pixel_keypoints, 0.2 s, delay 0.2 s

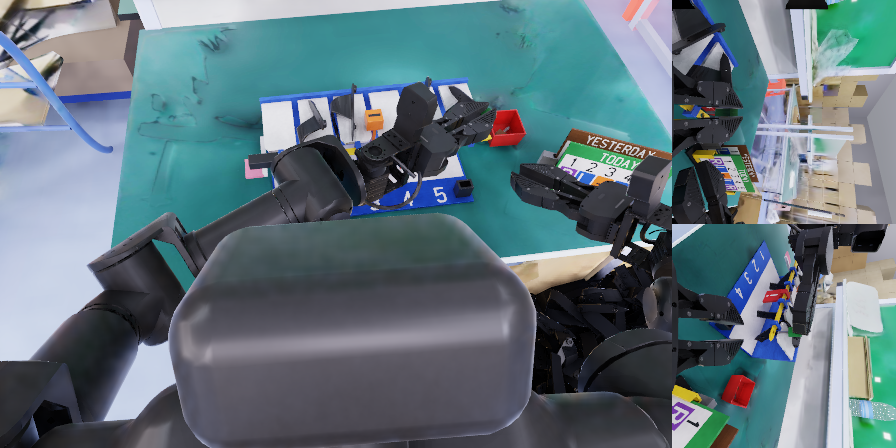R 327 -84 795, -61 -44 65, 76 -57 32, 22. L 250 -185 763, 77 -45 45, 62 68 -39, 12. Camera 775, 0 -50 -87

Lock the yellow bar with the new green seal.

R751471500676440499693419501 L601376502652343507644333500
